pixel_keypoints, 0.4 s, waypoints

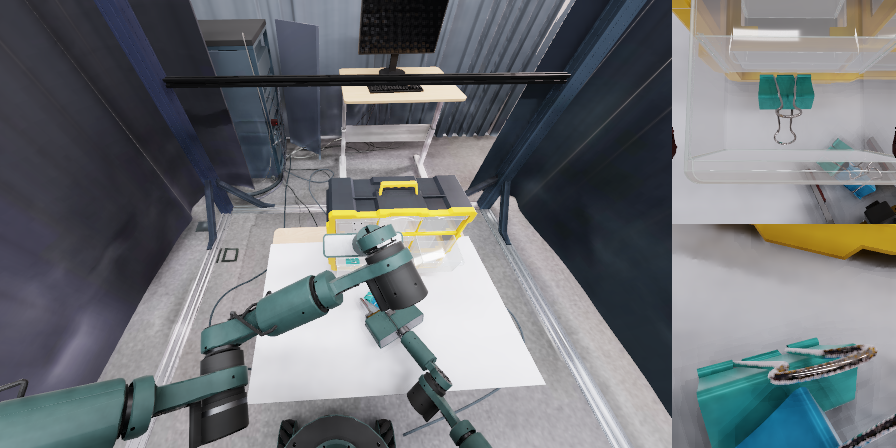R 124 238 753, -44 -44 79, 88 -38 28, 75. L 50 61 577, -1 16 99, 100 -3 2, 62. Base. Camera 754, 0 -63 -78

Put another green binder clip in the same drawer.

R560644489524617492544597495 L526531500535535500506537500 B500500500
